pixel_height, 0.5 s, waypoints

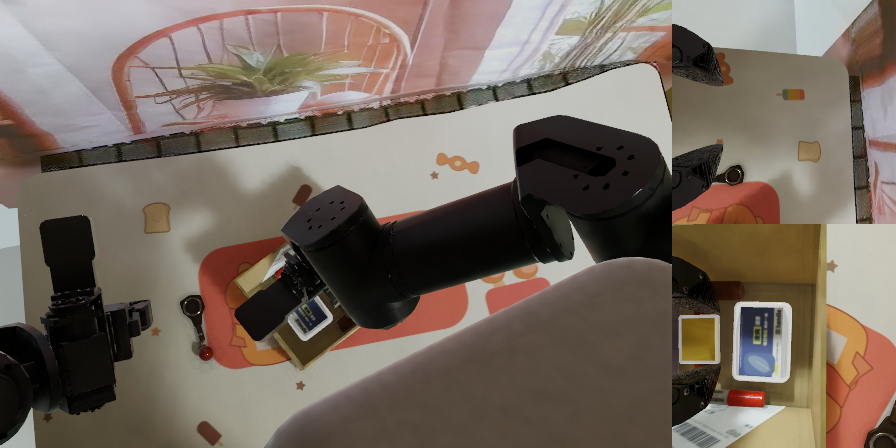R -7 1003 169, 0 100 0, -64 0 77, 52. L -290 870 115, -23 93 30, 97 18 19, 60. Camera 1028, 0 97 25, 100 0 0

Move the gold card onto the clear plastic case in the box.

R331285055506500504493 L104313158500500500501
